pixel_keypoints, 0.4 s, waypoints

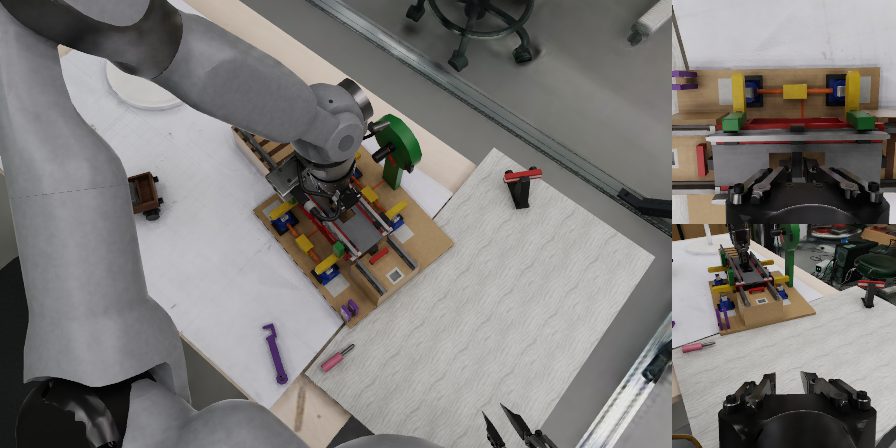R 227 270 861, -28 -50 82, 94 -32 13, 27. L 3 -27 1023, 5 33 94, -63 -72 29, 12. Camera 1016, 0 -37 -93

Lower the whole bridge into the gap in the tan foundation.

R705876500644790500672775500 L497437510498472507505485510
